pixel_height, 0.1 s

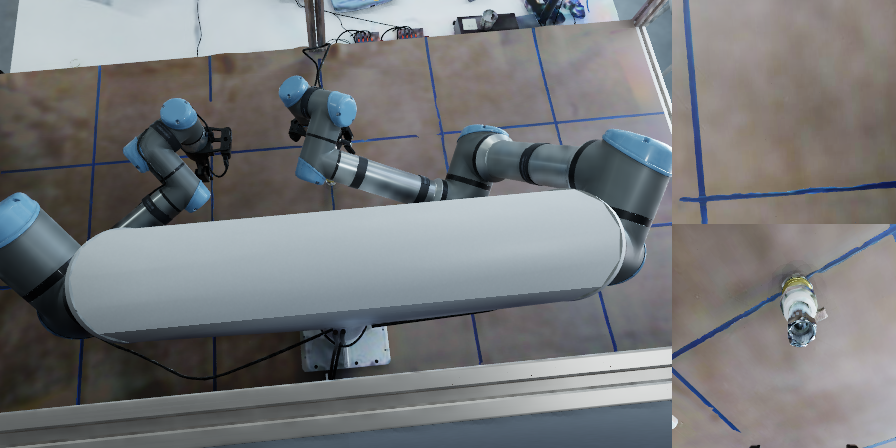R 18 1285 596, 43 88 -20, 43 0 90, 60. L -388 1310 590, 0 100 0, 2 0 -100, 75. Camera 1499, -1 95 30, 100 1 0

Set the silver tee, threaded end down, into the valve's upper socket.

done
